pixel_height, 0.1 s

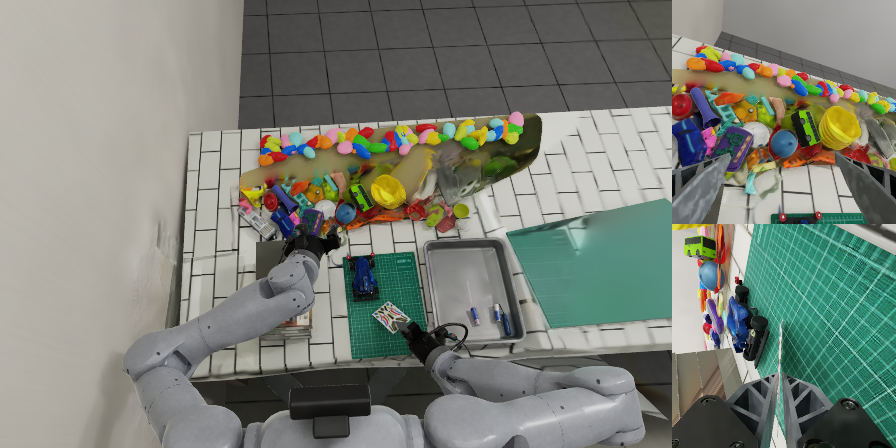R 156 1228 267, -52 55 65, 34 84 -43, 1. L -52 1050 469, 17 57 80, 94 -33 3, 77. Camera 1278, -1 91 42, 100 1 0

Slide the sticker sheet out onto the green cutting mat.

R399328038495501496499 L320230229500500500501
